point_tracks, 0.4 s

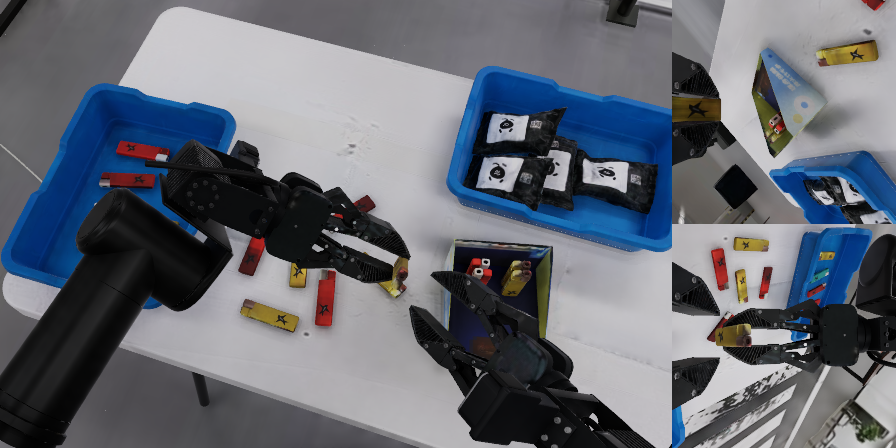R 105 79 700, -51 -49 71, 50 -84 -22, 42. L 64 40 753, 82 36 44, 50 -83 -24, 23. Camera 874, 0 -44 -90
0: (512.7, 370.7, 0.615)
1: (418.8, 321.1, 0.707)
2: (449.8, 274.1, 0.693)
10: (303.3, 221.3, 0.700)
11: (401.0, 243.8, 0.748)
12: (381.7, 274.2, 0.759)

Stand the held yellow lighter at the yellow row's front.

0: (497.1, 355.6, 0.628)
1: (405.6, 310.2, 0.719)
2: (434.8, 262.8, 0.705)
10: (318.4, 229.9, 0.704)
11: (413.1, 255.8, 0.752)
12: (399.2, 278.8, 0.758)
